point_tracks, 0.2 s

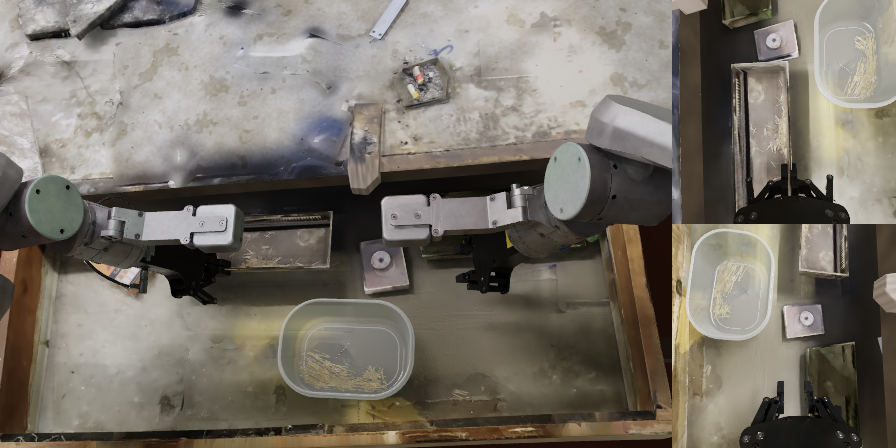R 144 42 790, -27 29 92, -3 -96 29, 24. L -139 53 865, 56 24 79, -2 96 -28, 2. Camera 845, -16 -38 -91
0: (523.8, 232.6, 0.680)
1: (469.2, 282.4, 0.784)
2: (466.0, 243.3, 0.796)
10: (142.4, 246.2, 0.770)
11: (219.4, 277.1, 0.861)
12: (220.5, 258.9, 0.868)

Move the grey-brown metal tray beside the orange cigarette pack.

0: (524.4, 231.2, 0.678)
1: (469.3, 280.9, 0.782)
2: (466.3, 241.4, 0.795)
10: (142.3, 245.2, 0.769)
11: (219.5, 275.2, 0.861)
12: (220.6, 258.9, 0.867)
